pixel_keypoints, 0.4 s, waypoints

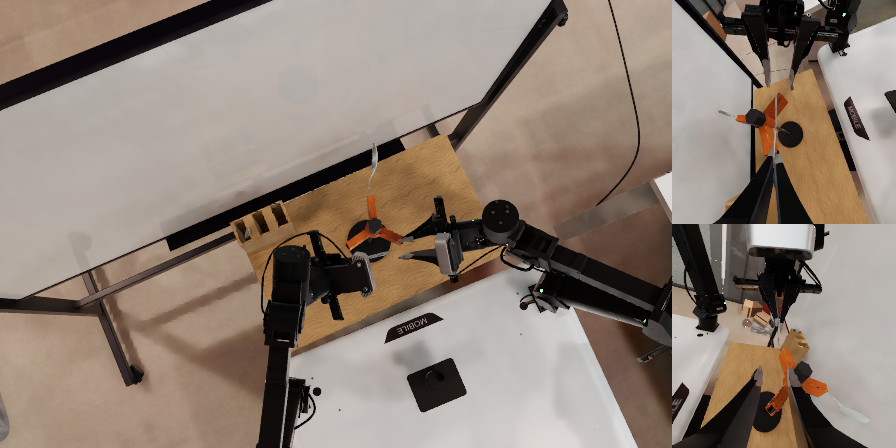R 135 44 1255, -97 19 17, -23 -94 -25, 31. L 28 70 1246, 62 -32 72, 26 95 19, 4. Camera 1473, 0 -16 -99

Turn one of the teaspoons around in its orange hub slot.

R634517490573552483569520482 L474591497516560496514547497
